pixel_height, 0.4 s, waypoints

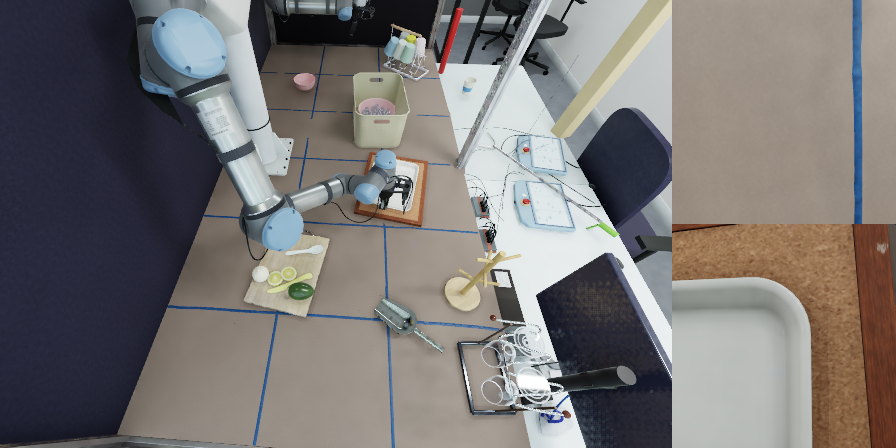R 214 1004 769, 14 99 10, -29 14 -95, 10. L 91 829 1960, -22 98 2, -13 -1 -99, 87. Camera 1037, 0 83 56, 100 0 0

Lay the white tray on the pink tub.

R386203057526501492490
